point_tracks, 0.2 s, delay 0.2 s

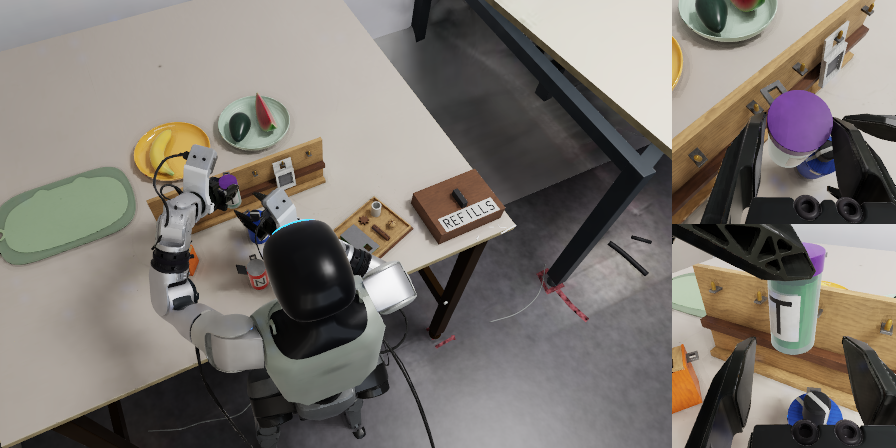R -191 -42 1149, -79 -51 35, 62 -66 42, 53. L -230 -84 1125, 33 -37 87, 92 33 -21, 39. Camera 1104, 1 -54 -84
0: (289.5, 233.2, 1.107)
1: (235.7, 215.5, 1.133)
2: (259.0, 193.6, 1.164)
10: (195.0, 203.1, 1.021)
11: (239.2, 188.7, 1.119)
12: (214.8, 179.9, 1.132)

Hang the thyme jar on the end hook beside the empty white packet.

0: (288.5, 232.7, 1.106)
1: (234.3, 215.1, 1.131)
2: (257.9, 192.8, 1.163)
10: (194.9, 203.1, 1.021)
11: (231.1, 185.7, 1.123)
12: (222.8, 182.8, 1.127)
